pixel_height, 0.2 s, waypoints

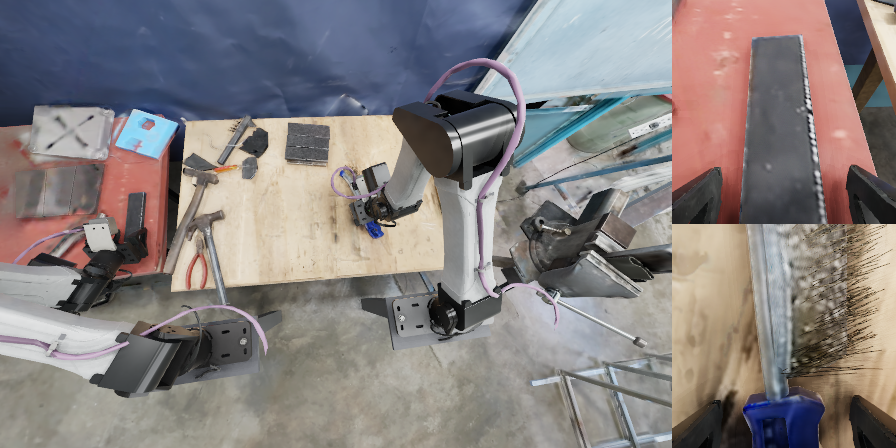R 132 725 256, -13 95 29, 92 0 39, 64. L -522 700 165, -8 57 82, 100 0 9, 64. Camera 741, 6 96 27, 100 -6 0

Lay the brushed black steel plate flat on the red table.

R365209016500500500501 L131236034494497499501
